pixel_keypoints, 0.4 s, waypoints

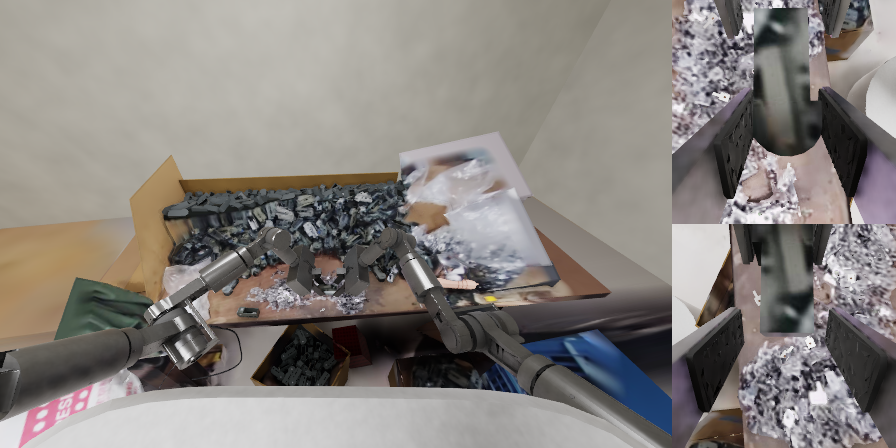R 5 247 882, -50 66 56, 1 -64 76, 49. L -56 249 883, 50 67 55, -1 63 -77, 34. Base. Camera 858, 1 -77 -64

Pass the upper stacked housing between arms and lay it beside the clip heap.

R517571506500606511500587501 L468570500485599515486592485 B500500501
